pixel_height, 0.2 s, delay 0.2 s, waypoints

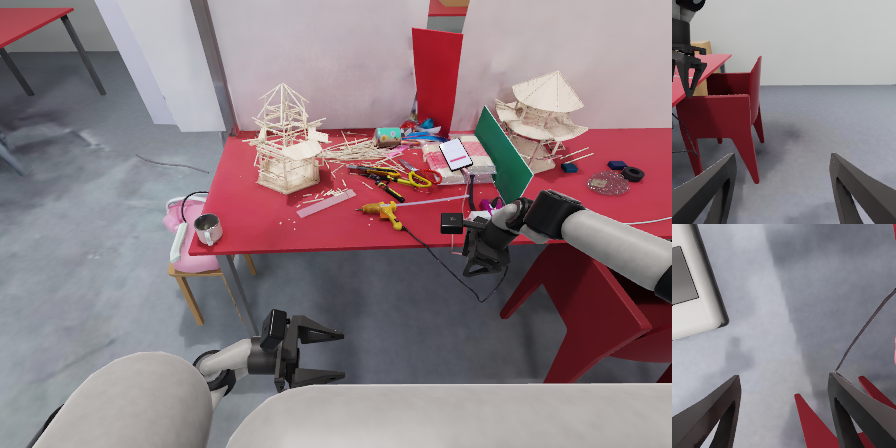R 288 578 442, -25 97 7, 23 -1 97, 54. L 2 522 216, 100 1 1, 1 0 -100, 59. Base. Camera 720, 0 72 70, 100 0 0

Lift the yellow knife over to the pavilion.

R468263141500501500501 L337355197499499500501 B519503500
